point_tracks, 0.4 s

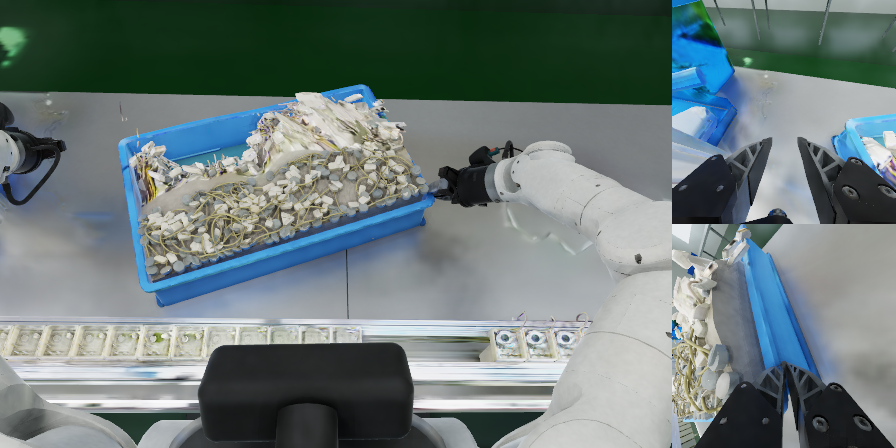R 199 -62 968, -64 5 76, 72 38 58, 0. L -582 -141 889, -19 -18 97, 97 -18 16, 31. Camera 850, 3 -55 -84
0: (478.5, 188.5, 0.876)
1: (426.2, 192.9, 0.962)
2: (431.8, 196.9, 0.974)
10: (9.8, 154.3, 0.774)
11: (54.6, 150.5, 0.893)
12: (26.7, 154.6, 0.885)

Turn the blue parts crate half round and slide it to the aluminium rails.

0: (469.0, 189.9, 0.881)
1: (415.2, 197.6, 0.958)
2: (420.5, 201.5, 0.971)
10: (9.6, 154.4, 0.774)
11: (54.8, 150.5, 0.893)
12: (26.4, 154.6, 0.885)
